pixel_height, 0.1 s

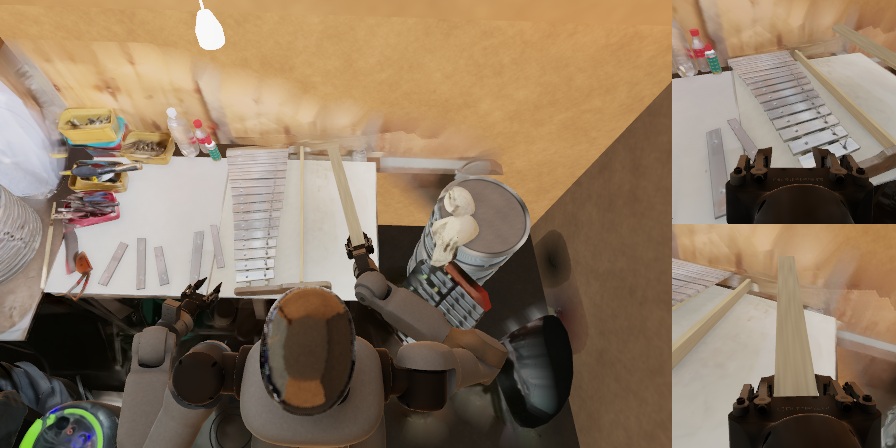R 99 1288 645, -8 50 86, 96 -20 21, 48. L -361 1202 434, 23 56 80, 96 2 -29, 50. Camera 1385, 2 88 47, 100 -2 0

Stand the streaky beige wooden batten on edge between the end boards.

R353237111513482487456 L221278191497516500499
